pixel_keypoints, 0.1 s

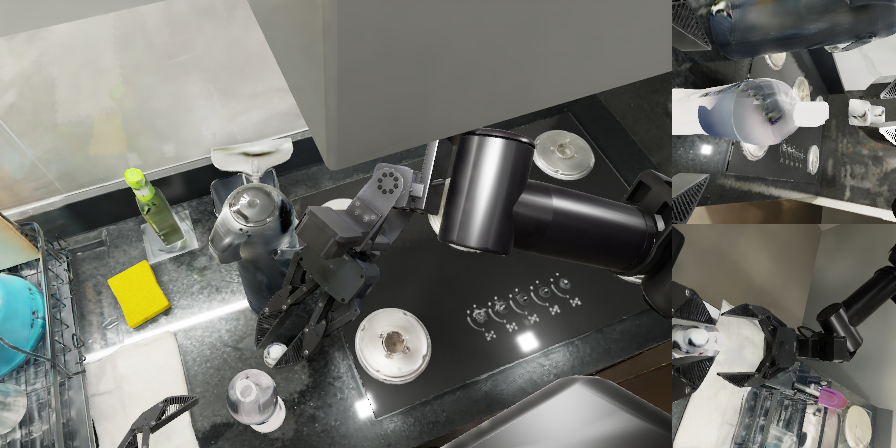R -75 154 588, -59 78 22, -70 -63 34, 28. L -153 282 680, 73 -37 58, 64 67 -37, 103. Camera 861, 0 -48 -88

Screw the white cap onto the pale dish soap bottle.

R497578500444698508433679492 L313873505419854505369746506
